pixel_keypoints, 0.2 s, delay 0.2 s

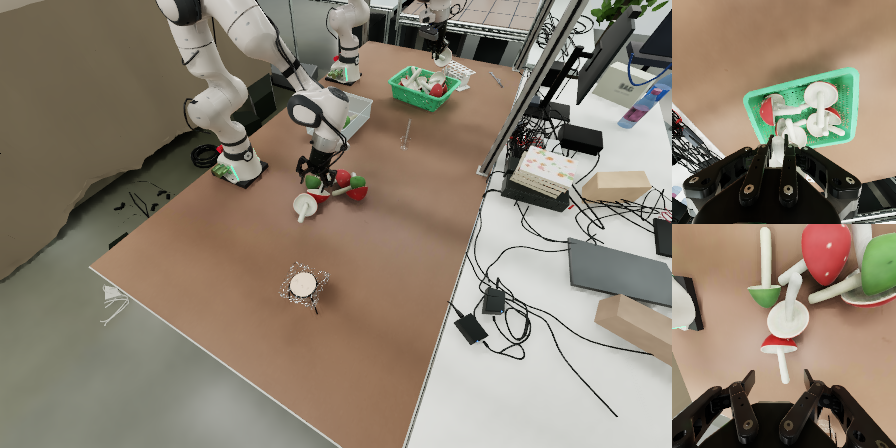R -91 -139 1009, -29 69 66, 91 40 -2, 81. L 509 -859 1367, 22 46 86, -60 -63 49, 20. Camera 874, -2 -59 -80

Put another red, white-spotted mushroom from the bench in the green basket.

R479409495462444493484456495 L606214500602250497605252504
